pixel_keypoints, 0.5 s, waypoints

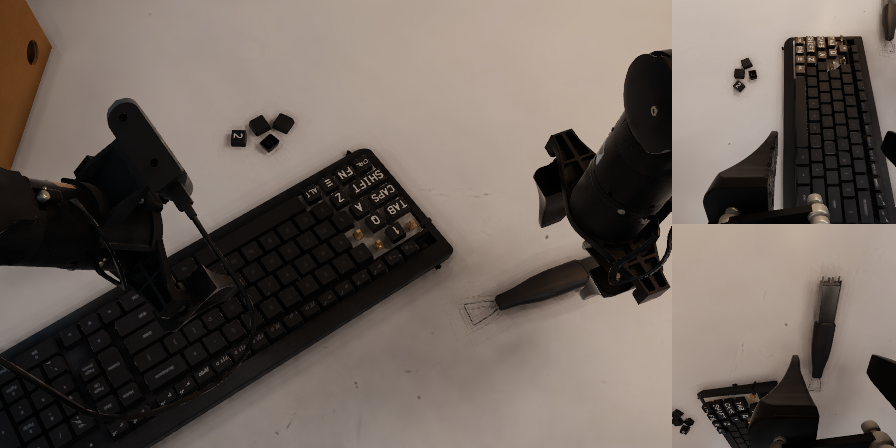R 201 23 661, -5 45 89, 37 84 -40, 64. L -117 12 647, 50 8 86, 55 74 -39, 100. Camera 674, -2 -45 -89

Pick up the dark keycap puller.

R783433519710483515758608511
